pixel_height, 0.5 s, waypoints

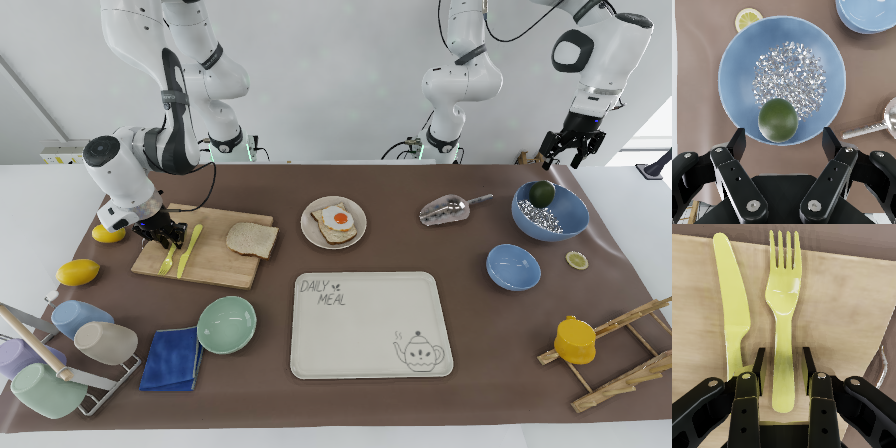R -446 759 478, 0 100 0, -100 0 4, 34. L 616 603 635, 2 97 -24, -100 0 -8, 79. Camera 795, 1 81 59, 100 -1 0

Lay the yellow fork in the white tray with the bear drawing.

R174245030501500499466 L561164201502497500499
